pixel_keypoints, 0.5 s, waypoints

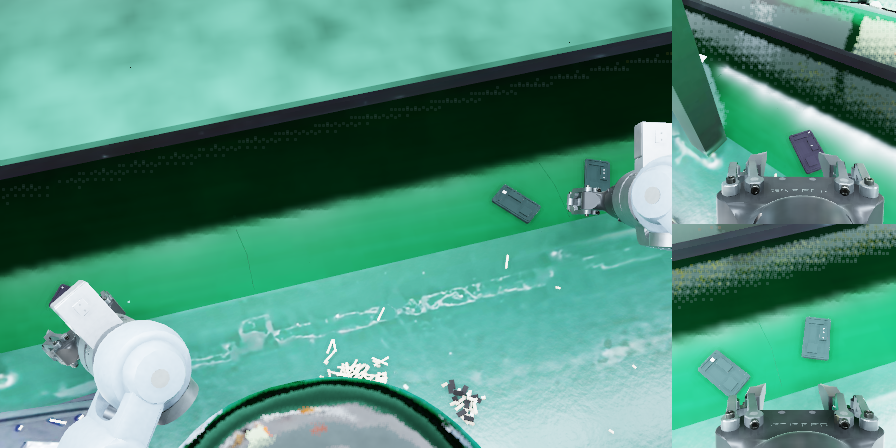R 376 -28 1156, -1 1 100, 100 5 1, 57. L -356 125 1041, -54 -7 84, 66 -65 37, 58. Camera 1021, 0 -52 -85

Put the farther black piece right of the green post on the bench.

R780401560735419556782429550 L288604579269577566238638563
